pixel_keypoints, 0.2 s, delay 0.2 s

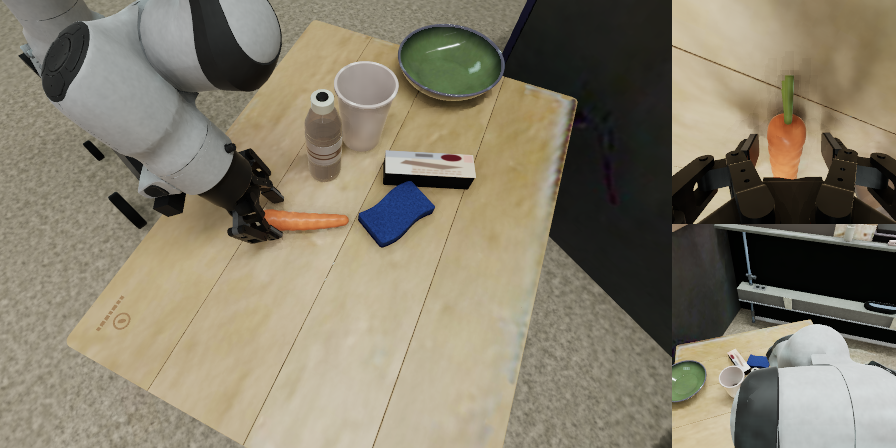R -99 -15 581, 40 39 83, -3 -90 43, 56. Camera 542, 0 -45 -89

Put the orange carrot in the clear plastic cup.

R390437504438502522438483483
